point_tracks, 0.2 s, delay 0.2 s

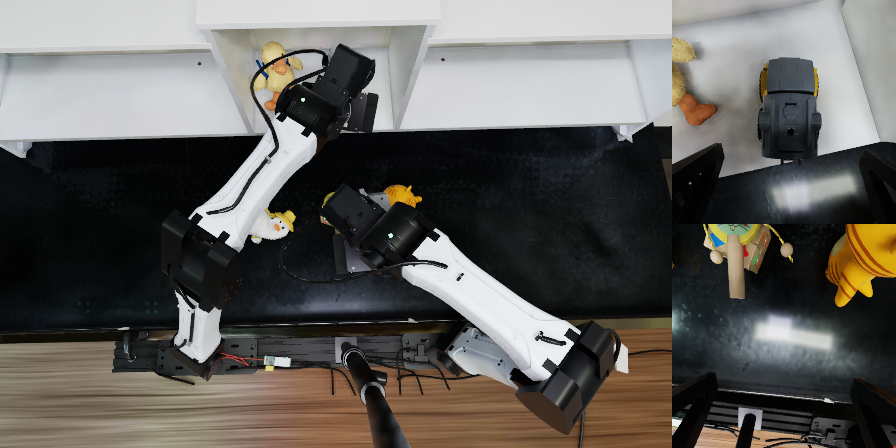R 65 52 738, -2 13 99, 99 -10 3, 91. L 12 -232 777, 14 -37 92, 98 19 -7, 91. Camera 870, 2 -25 -97
0: (379.6, 247.9, 0.619)
1: (341.3, 255.6, 0.737)
2: (401.6, 249.2, 0.740)
10: (332.6, 110.7, 0.667)
11: (370.4, 108.8, 0.773)
12: (313.9, 98.9, 0.782)

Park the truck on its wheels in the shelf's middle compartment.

0: (379.5, 247.9, 0.619)
1: (341.0, 255.7, 0.736)
2: (401.6, 249.3, 0.740)
10: (329.0, 130.2, 0.663)
11: (364.1, 126.2, 0.774)
12: (306.7, 116.4, 0.776)
